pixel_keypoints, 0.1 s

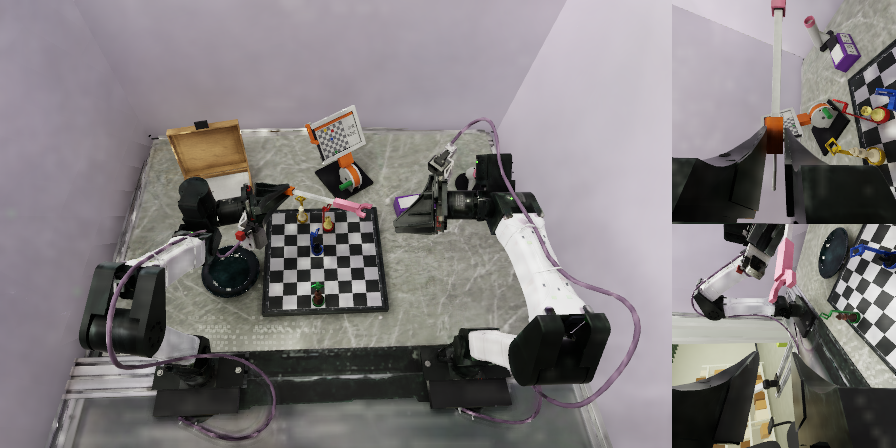R 131 -4 771, -96 -1 26, 25 28 93, 33. L -119 -70 868, 97 -18 13, 7 79 61, 15. Camera 953, 2 -52 -86

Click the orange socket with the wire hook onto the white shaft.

R628503470563501470567500481 L395468500449460495448448506
